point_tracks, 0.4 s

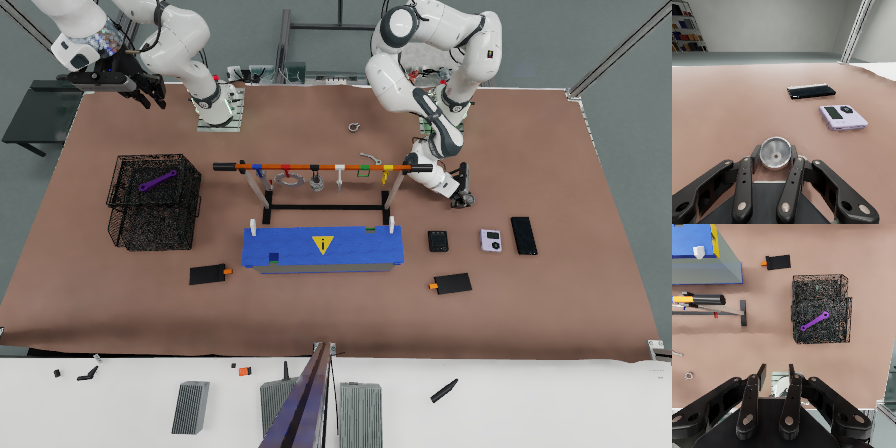R -503 -333 751, 0 31 95, -100 -2 0, 40. L 544 -102 1119, 81 33 49, -19 93 -31, 50. Camera 1050, 0 -31 -95
0: (122.4, 66.7, 0.637)
1: (165.5, 104.1, 0.751)
2: (143.9, 103.7, 0.751)
10: (450.0, 187.8, 1.061)
11: (467.1, 207.0, 1.108)
12: (467.9, 191.7, 1.130)

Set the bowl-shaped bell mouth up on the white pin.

0: (122.4, 66.7, 0.637)
1: (165.4, 104.1, 0.751)
2: (143.8, 103.7, 0.751)
10: (452.8, 184.5, 1.034)
11: (470.4, 199.8, 1.088)
12: (470.7, 193.1, 1.097)
